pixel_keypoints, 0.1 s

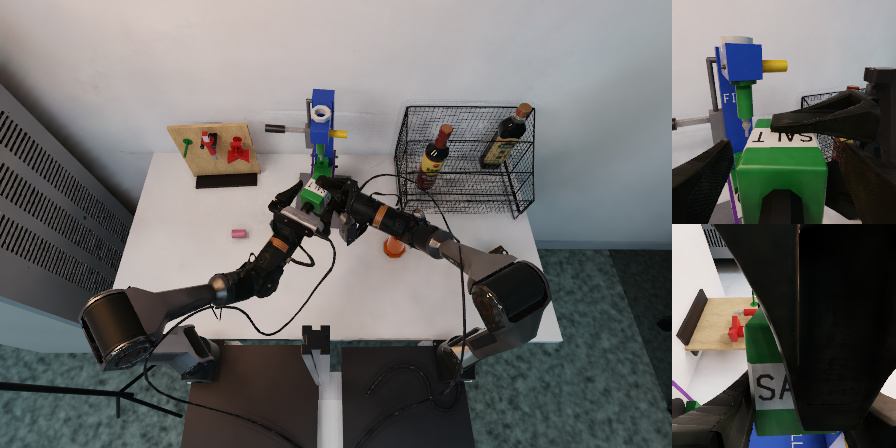R -30 -79 808, -87 -44 21, 1 -45 -89, 50. L -43 -64 787, 49 -78 39, 87 45 -19, 79. Camera 965, 2 -46 -89

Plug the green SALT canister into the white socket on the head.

R534482495486457484486437499 L451523501501475504460443506
